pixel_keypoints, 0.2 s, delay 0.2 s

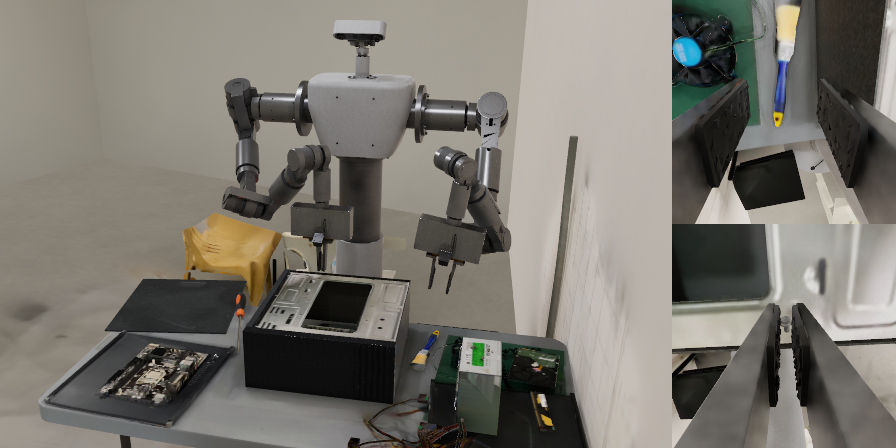R -39 116 1886, -1 94 33, -97 -9 22, 6. L 265 158 1736, -15 93 35, -95 -23 23, 37. Camera 943, 0 -94 -34

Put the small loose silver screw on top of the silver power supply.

R500514503502574505497572504 L612528500591586501615597499
